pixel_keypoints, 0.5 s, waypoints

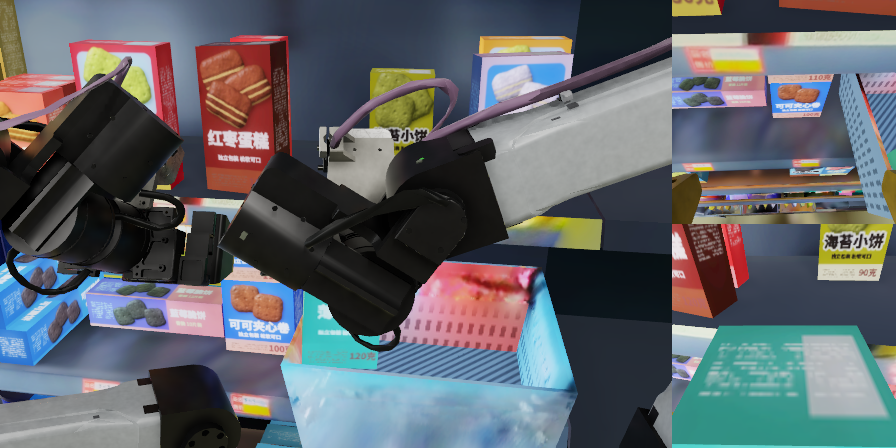R 10 8 586, -7 -20 98, 100 -1 6, 69. L -162 27 602, 19 18 97, 98 3 -20, 94. Camera 479, -1 -93 -38

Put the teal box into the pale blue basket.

R526689601481620588562619576 L262511500
